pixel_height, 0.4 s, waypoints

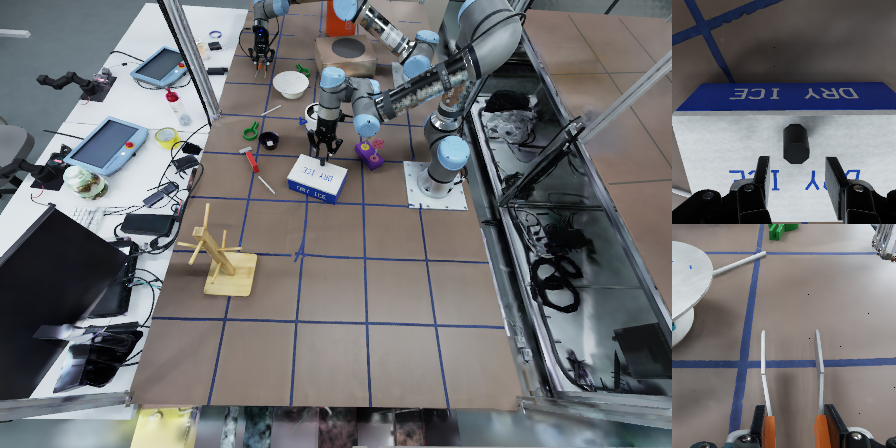R -345 975 1457, 0 64 -77, -100 0 0, 43. L -6 882 781, -9 97 -23, 93 0 -36, 42. Camera 1014, 5 88 47, 100 -5 0

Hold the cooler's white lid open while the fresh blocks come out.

R263071023500501500499 L323156132500500500499
